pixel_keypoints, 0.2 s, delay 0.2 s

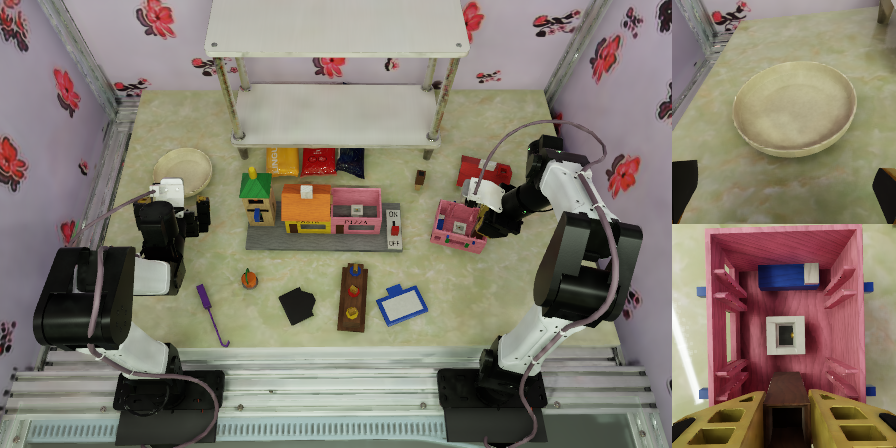R 305 -3 984, -38 33 86, 27 -85 45, 20. L -348 -49 1015, -20 -60 77, 98 -4 21, 93. Camera 952, 0 -49 -87

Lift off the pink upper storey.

R683474528642511527643500519 L336518500367465500312468500
